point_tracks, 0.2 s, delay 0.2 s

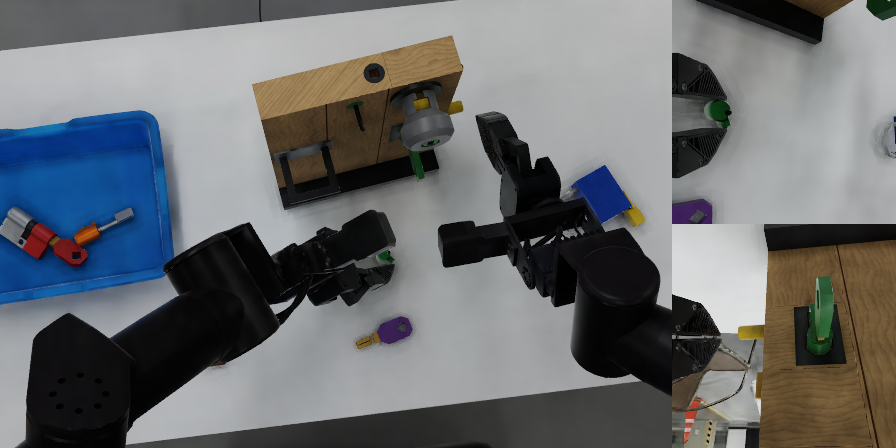R 198 -132 1084, -23 -72 65, -8 -65 -75, 1. L 60 50 1173, 53 -4 84, 39 90 -20, 26. Camera 1178, 0 -22 -98
0: (523.5, 186.3, 1.005)
1: (488.3, 128.2, 1.092)
2: (489.3, 115.9, 1.076)
10: (332.8, 266.9, 1.071)
11: (385.2, 274.5, 1.168)
12: (372.2, 244.6, 1.177)

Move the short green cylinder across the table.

0: (514.7, 211.7, 0.994)
1: (475.2, 154.5, 1.084)
2: (486.4, 130.7, 1.055)
10: (317.0, 274.3, 1.039)
11: (368.5, 271.9, 1.139)
12: (364.5, 257.8, 1.141)
